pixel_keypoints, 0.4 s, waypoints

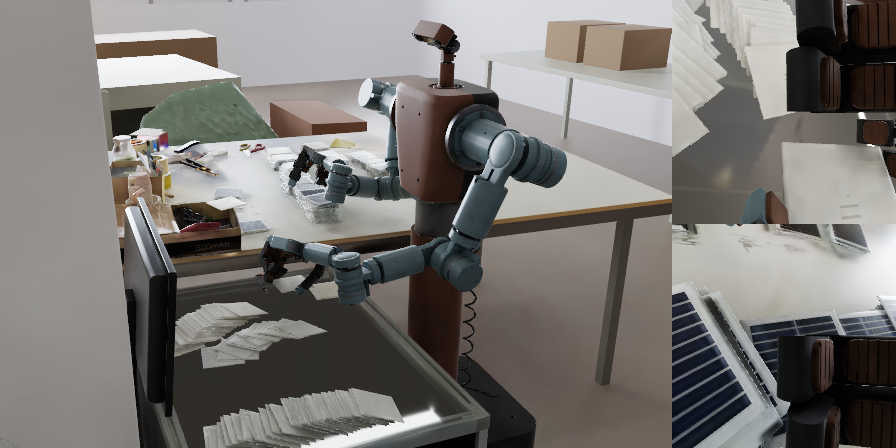R -116 -135 2356, -53 84 13, -16 5 -99, 145, tips -79 -43 124, -125 -204 91, -100 -217 86, -14 -81 62, 5 -92 52. L -125 155 1864, -25 97 3, -81 -22 54, 78, tips -70 66 112, -97 172 112, -61 156 114, -12 83 61, 8 92 53. Camera 838, 0 -94 -34

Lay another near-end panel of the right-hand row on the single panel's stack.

R484390500469437502458437498m500500500l500500500 L481522511457581515482596514t499500500i500500500m500500500
